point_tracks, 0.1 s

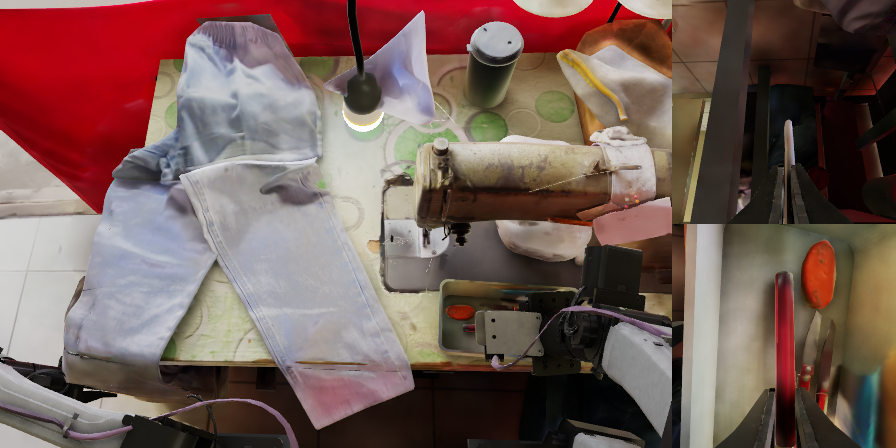R 251 146 809, -26 11 96, -3 -99 11, 9. L -401 298 1035, 70 31 65, 6 -92 38, 3. Camera 859, -6 -39 -92
0: (573.4, 335.1, 0.694)
1: (517.6, 339.8, 0.808)
2: (516.2, 318.3, 0.811)
10: (40.9, 383.0, 0.957)
11: (111.5, 385.4, 1.039)
12: (108.8, 399.0, 1.030)

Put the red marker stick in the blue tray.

0: (573.2, 336.6, 0.694)
1: (517.9, 338.8, 0.808)
2: (516.9, 324.1, 0.810)
10: (44.3, 384.1, 0.957)
11: (114.7, 388.6, 1.037)
12: (112.1, 400.3, 1.029)
